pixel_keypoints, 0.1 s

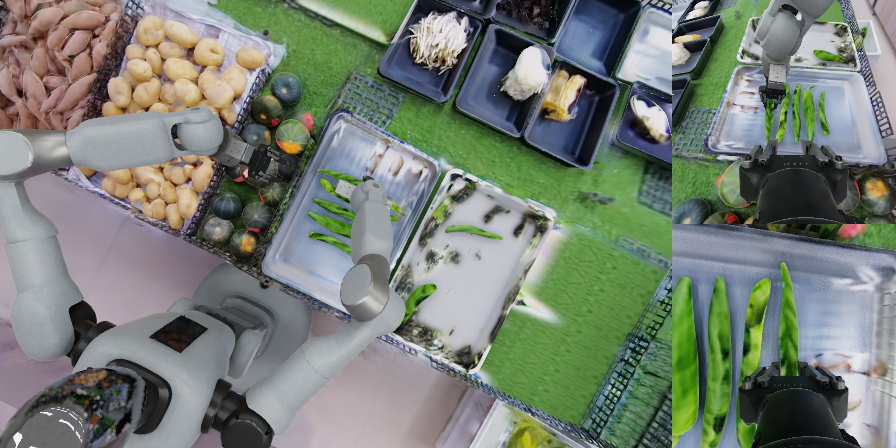R 87 -126 1383, 1 -23 97, 38 -90 -21, 26. L -137 -136 1136, 54 20 82, -39 92 3, 39. Camera 1354, 0 -6 -100

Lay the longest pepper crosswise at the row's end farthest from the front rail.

R528452499522456500530431498 L419404500445442500455408500
